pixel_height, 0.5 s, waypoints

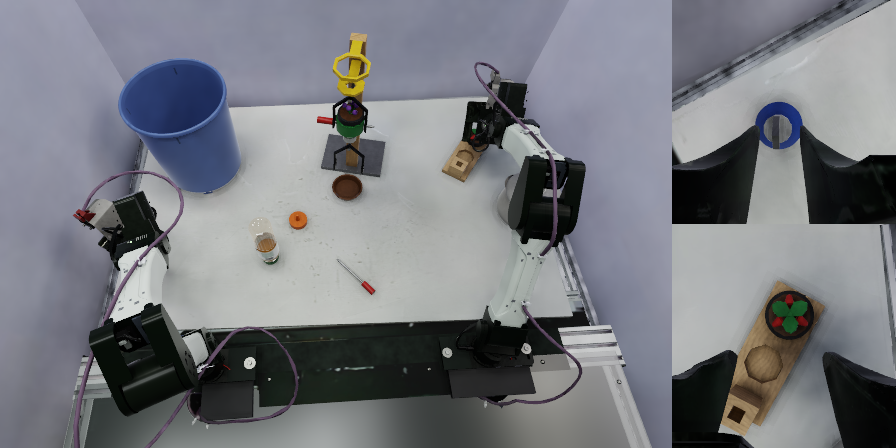R 394 870 740, 6 68 73, 100 0 -9, 79. L -461 850 384, -69 64 33, 43 1 90, 35. Camera 957, 0 88 47, 100 0 0

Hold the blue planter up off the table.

R483136071494497500499 L136251107500500500501
